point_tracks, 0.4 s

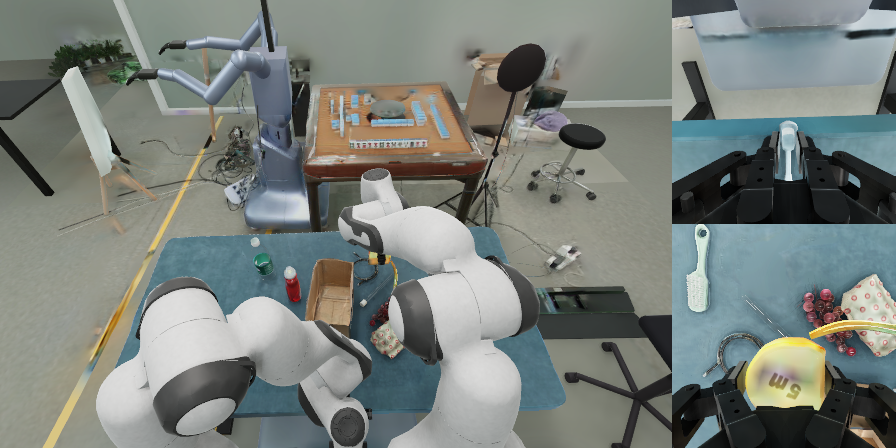R 147 96 1111, 13 69 71, 0 72 -70, 65. L 34 534 958, 3 41 91, -100 0 3, 15. Camera 1086, -3 -69 -72
0: (378.9, 228.3, 1.026)
1: (379.3, 243.3, 1.141)
2: (381.7, 263.3, 1.082)
10: (347.9, 415.7, 0.849)
11: (341.8, 411.1, 0.959)
12: (354.1, 411.3, 0.957)

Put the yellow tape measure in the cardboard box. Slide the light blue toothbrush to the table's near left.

0: (378.9, 228.2, 1.026)
1: (379.8, 247.7, 1.127)
2: (381.1, 258.2, 1.096)
10: (347.1, 415.5, 0.848)
11: (337.5, 410.5, 0.958)
12: (356.8, 410.8, 0.956)
